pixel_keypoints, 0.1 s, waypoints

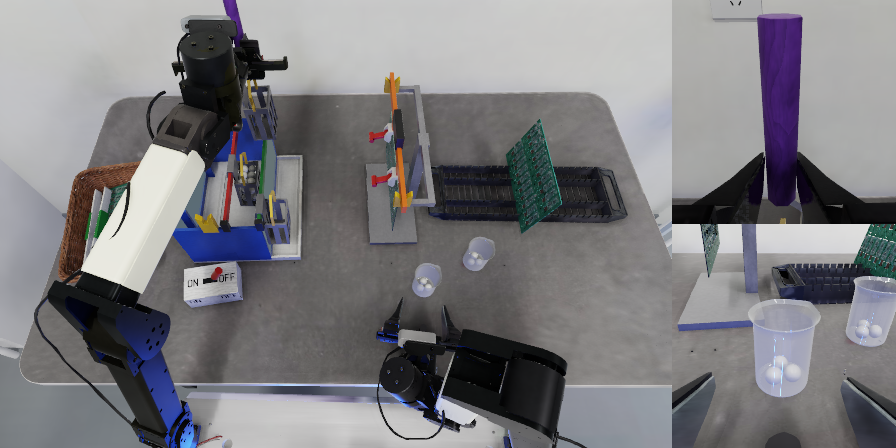R 174 165 841, 18 -76 62, 98 15 -10, 78. L -157 -295 681, 0 -77 63, 100 -1 -1, 18. Camera 870, -2 -48 -88

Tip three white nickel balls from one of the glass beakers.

R583710499564617499610628500 L402307483418240485406242484
